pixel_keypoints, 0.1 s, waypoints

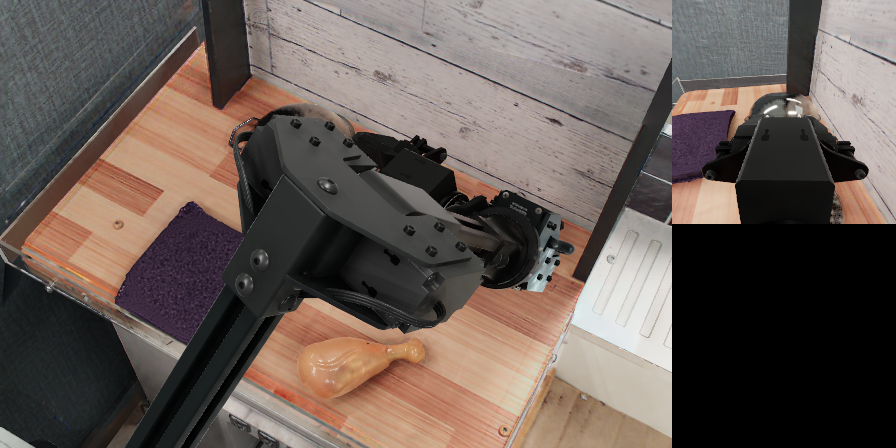R 11 -41 686, -72 -40 57, 66 -65 38, 38. Camera 621, 0 -52 -85

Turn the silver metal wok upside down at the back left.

R642520509500481526541418521
